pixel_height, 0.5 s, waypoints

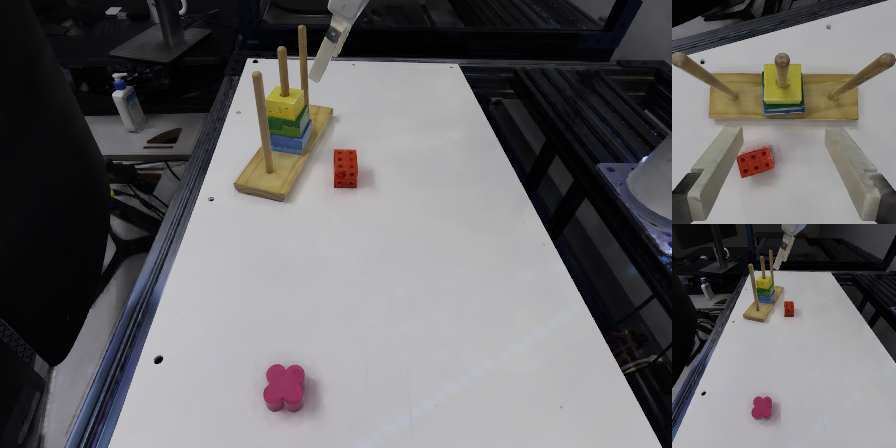R -8 238 570, -41 91 11, 26 0 96, 76. Camera 416, 2 72 69, 100 -3 0

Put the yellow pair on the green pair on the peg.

R326060177499500500501
